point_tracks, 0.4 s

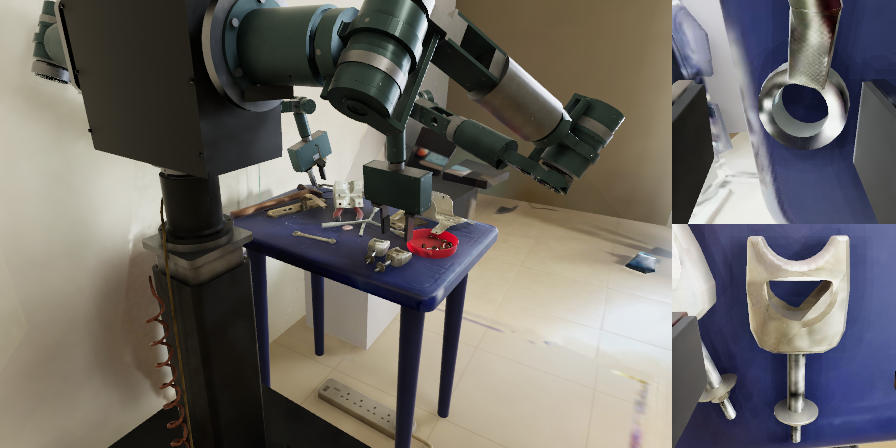R 141 17 996, 8 88 46, 73 26 -63, 56. L -63 -160 1546, 23 81 54, -68 53 -51, 39. Camera 488, 0 -92 -39
0: (396.3, 182.9, 0.941)
1: (383.8, 226.8, 1.020)
2: (411.0, 235.9, 0.972)
10: (309.7, 149.1, 1.481)
11: (312.6, 183.4, 1.531)
12: (324.2, 175.4, 1.561)

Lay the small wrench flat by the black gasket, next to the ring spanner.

0: (396.3, 182.9, 0.941)
1: (383.9, 226.8, 1.020)
2: (410.9, 235.8, 0.973)
10: (308.5, 142.2, 1.470)
11: (312.1, 176.6, 1.521)
12: (322.6, 169.5, 1.548)
